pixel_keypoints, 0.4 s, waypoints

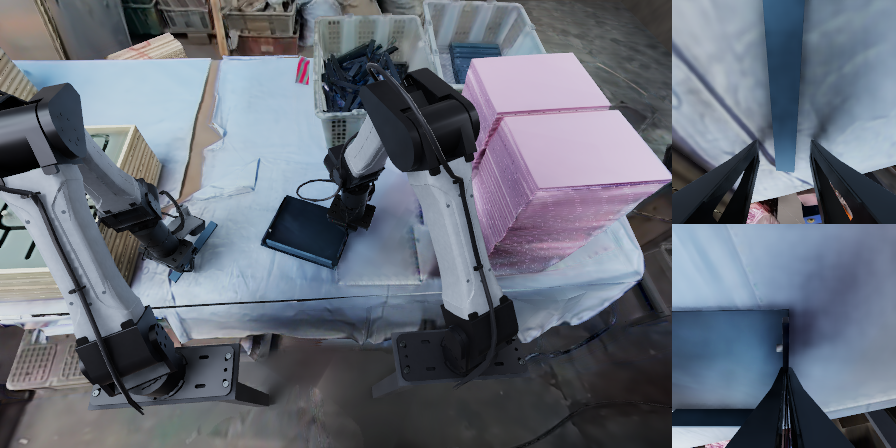R 33 12 843, -5 49 87, 94 32 -13, 4. L -378 94 799, -3 51 86, 92 35 -18, 53. Camera 768, 4 -51 -86

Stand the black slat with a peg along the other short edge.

R516471505509508504515510505 L326522508361565506334547508
